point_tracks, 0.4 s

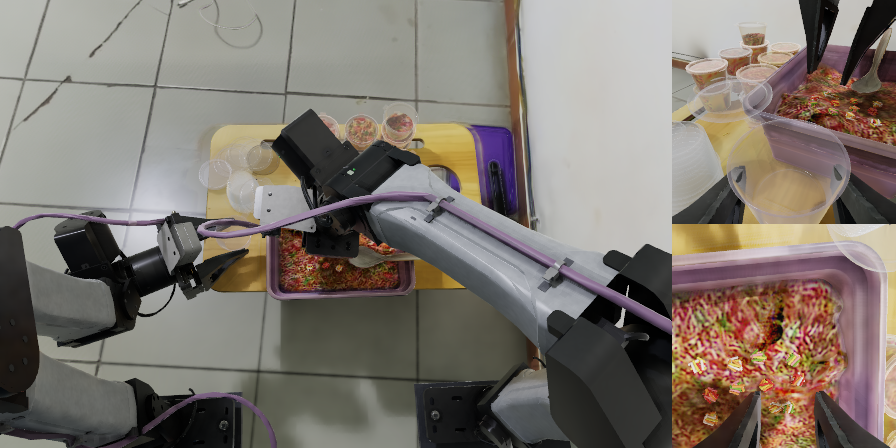R -21 3 664, -23 16 96, 6 -98 18, 28. L -148 21 674, 88 -36 29, 44 86 -27, 45. Camera 727, 2 -30 -95
0: (341.5, 209.7, 0.549)
1: (320.0, 242.8, 0.660)
2: (322.3, 209.4, 0.669)
10: (148.1, 271.7, 0.639)
11: (241.1, 258.5, 0.665)
12: (223.8, 219.3, 0.683)

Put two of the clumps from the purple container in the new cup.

0: (349.6, 212.7, 0.562)
1: (334.1, 246.0, 0.674)
2: (336.2, 212.9, 0.683)
10: (148.2, 271.8, 0.639)
11: (240.9, 258.1, 0.666)
12: (224.2, 220.0, 0.683)
